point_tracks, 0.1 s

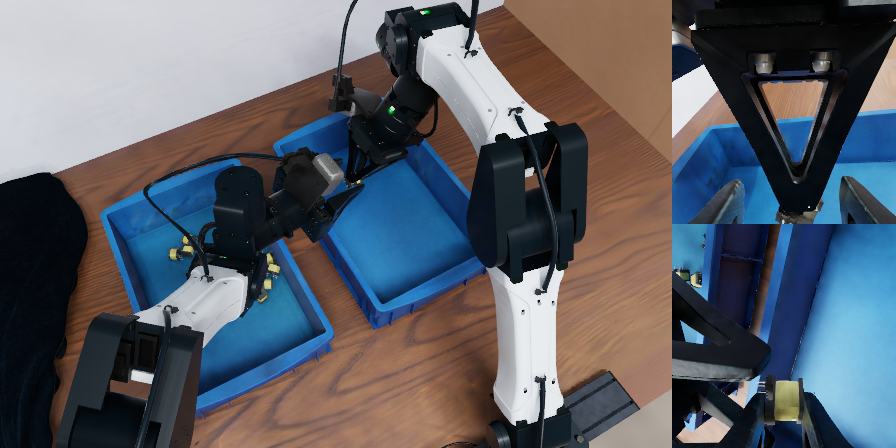R 31 -75 828, -46 61 65, 66 -26 71, 15. L 13 -66 820, 78 -47 42, 60 76 -25, 45. Camera 834, 0 -53 -85
0: (402.0, 110.8, 0.750)
1: (349.8, 174.2, 0.815)
2: (365.1, 169.5, 0.840)
10: (276.2, 217.1, 0.770)
11: (359.1, 195.1, 0.812)
12: (331.6, 161.2, 0.829)

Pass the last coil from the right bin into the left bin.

0: (402.1, 110.8, 0.750)
1: (351.1, 173.8, 0.818)
2: (363.9, 169.9, 0.838)
10: (281.5, 221.6, 0.791)
11: (361.9, 201.6, 0.835)
12: (335.0, 169.0, 0.854)
